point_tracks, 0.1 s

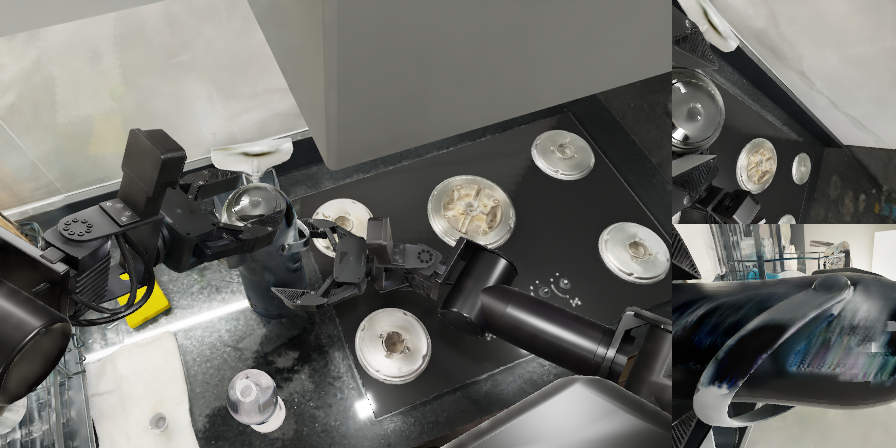R -108 61 794, -99 -4 15, 11 -87 48, 102. L -101 -34 638, 56 -29 78, 74 60 -31, 78. Camera 861, 0 -48 -88
0: (342.4, 264.9, 0.776)
1: (263.5, 295.7, 0.765)
2: (276.5, 228.4, 0.823)
10: (186.9, 224.5, 0.545)
11: (285.5, 220.4, 0.623)
12: (234.8, 177.0, 0.653)

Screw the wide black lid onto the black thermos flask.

0: (342.4, 264.8, 0.776)
1: (264.1, 292.2, 0.768)
2: (276.0, 231.2, 0.821)
10: (179.1, 217.2, 0.551)
11: (272.1, 214.4, 0.628)
12: (247.8, 185.1, 0.649)
